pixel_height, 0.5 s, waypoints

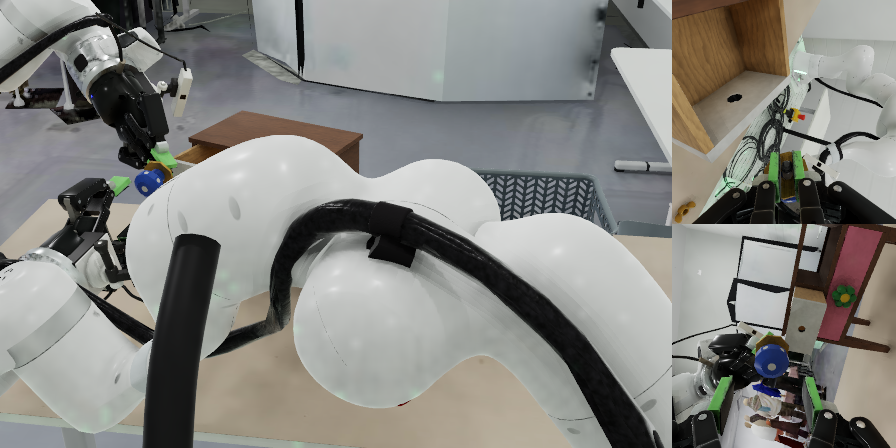R -268 440 895, 34 -14 93, 17 98 8, 58. L -239 426 989, 56 50 -66, 43 -86 -28, 11. Camera 671, 0 46 89, 100 0 0

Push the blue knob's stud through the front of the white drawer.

R131201232502498504499 L165166245500500500489
